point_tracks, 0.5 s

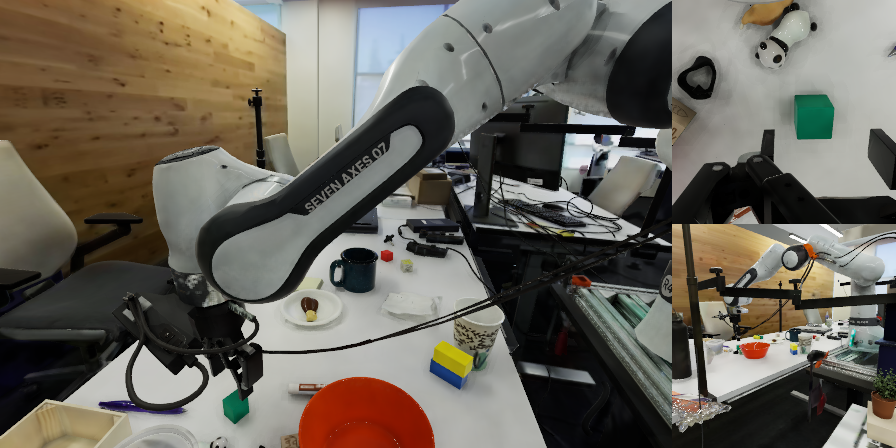R -159 238 495, 1 92 39, -79 -23 56, 65. Camera 460, 1 -94 -33
0: (219.3, 316.8, 0.448)
1: (249.2, 395.3, 0.471)
2: (215.0, 367.3, 0.519)

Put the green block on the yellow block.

0: (217.9, 322.6, 0.450)
1: (249.0, 400.9, 0.471)
2: (215.5, 373.1, 0.521)
